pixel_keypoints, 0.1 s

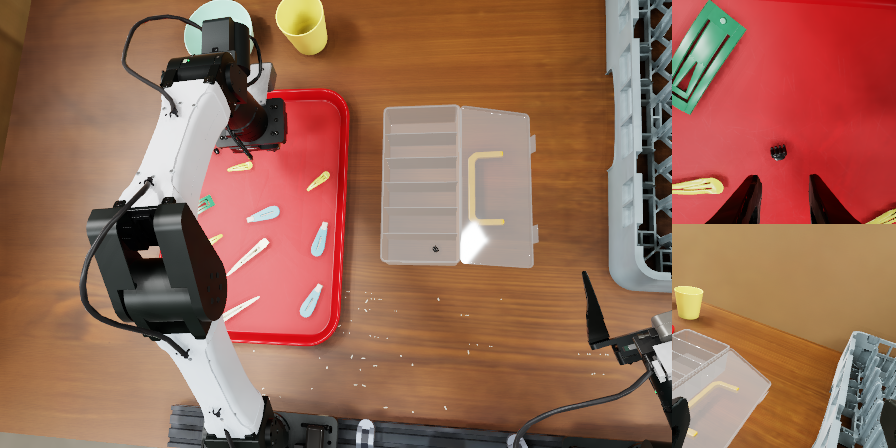R 320 47 617, -28 -92 26, 88 -36 -32, 94. L -107 -132 898, 19 14 97, 98 -6 -18, 25. Camera 869, -18 -19 -96

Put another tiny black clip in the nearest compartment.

R843729500 L405339507447375506417379506
